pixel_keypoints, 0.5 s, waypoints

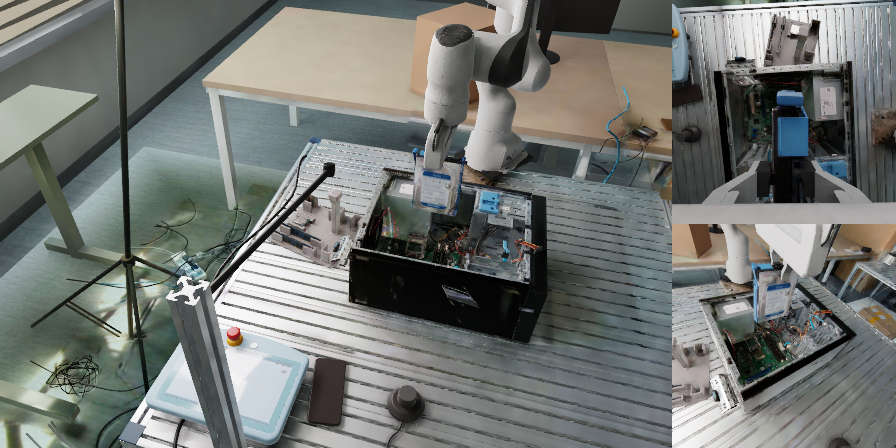R 232 -142 1148, 4 76 65, 36 -62 70, 23. Camera 988, 0 -76 -65

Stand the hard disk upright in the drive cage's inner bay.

R687388415672466427674458414
